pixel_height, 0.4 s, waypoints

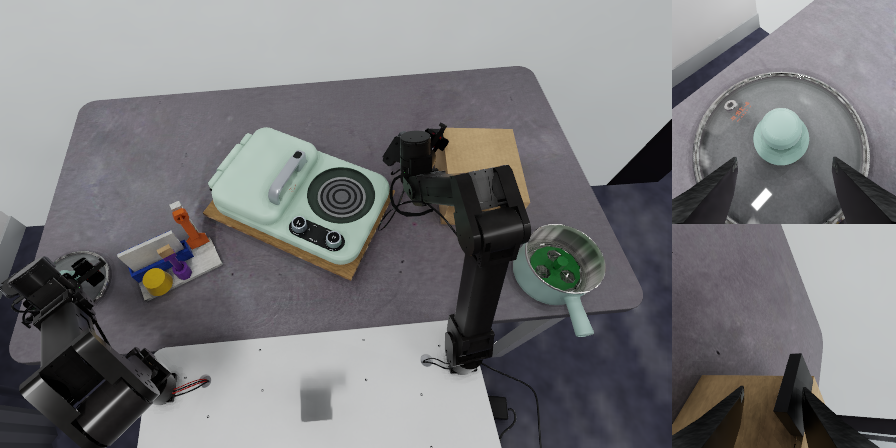R 229 767 673, 37 37 85, 38 -90 23, 35. L -582 791 312, -56 66 50, 67 0 75, 58. Camera 865, -1 87 50, 100 1 0

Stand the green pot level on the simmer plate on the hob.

R429149112500501501501 L067283074500500500501
